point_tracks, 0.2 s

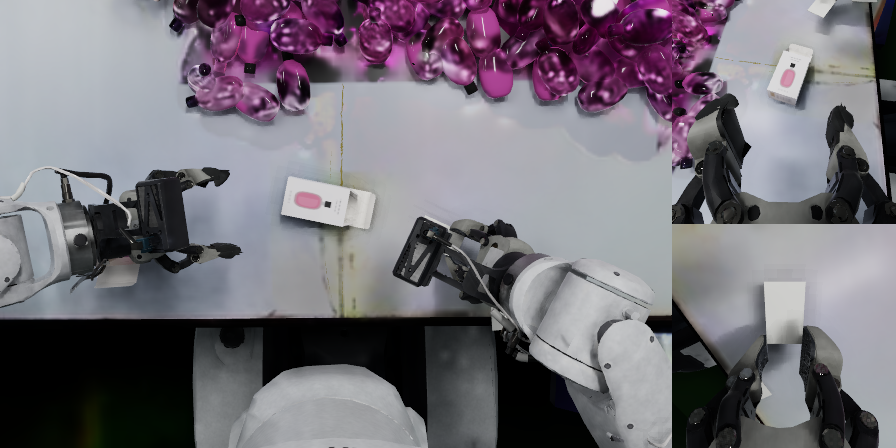R 151 28 825, -33 -25 91, 40 -91 -11, 30. L -123 -14 764, 89 -18 43, 15 98 10, 74. Camera 863, -1 12 -99
0: (515.9, 278.7, 0.716)
1: (451.2, 265.5, 0.828)
2: (468.7, 228.0, 0.823)
10: (117.8, 230.9, 0.713)
11: (233.5, 252.5, 0.769)
12: (219.9, 170.5, 0.759)

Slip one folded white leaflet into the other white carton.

0: (498.6, 267.4, 0.715)
1: (436.6, 257.8, 0.827)
2: (449.6, 221.0, 0.821)
10: (131.0, 208.1, 0.727)
11: (241.2, 237.6, 0.783)
12: (235.5, 159.7, 0.773)
